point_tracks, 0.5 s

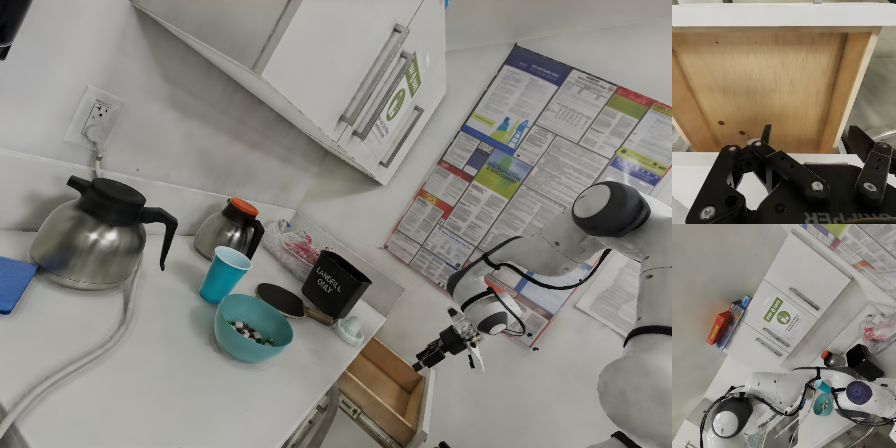R 248 434 1012, -75 61 25, -35 -5 -93, 87. Camera 415, 53 -84 -14
0: (448.0, 343.5, 0.982)
1: (417.8, 357.9, 1.062)
2: (413.6, 370.0, 0.961)

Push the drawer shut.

0: (467.4, 365.5, 0.989)
1: (434.6, 376.5, 1.070)
2: (432.5, 390.5, 0.969)
